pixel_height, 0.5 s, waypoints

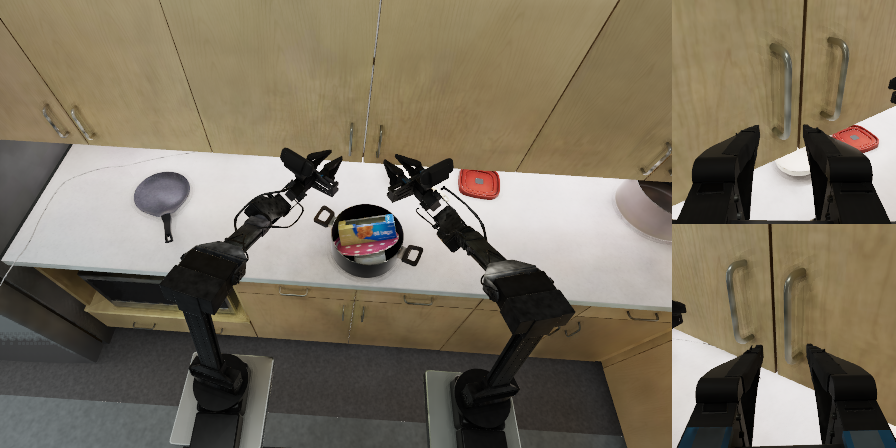R 164 750 704, -52 -1 85, 85 0 52, 33. L 10 753 718, 62 -1 79, 79 -1 -62, 33. Camera 1183, 2 83 55, 100 -2 0

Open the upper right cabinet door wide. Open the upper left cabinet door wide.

R379148423499501500489 L350147418498501501491
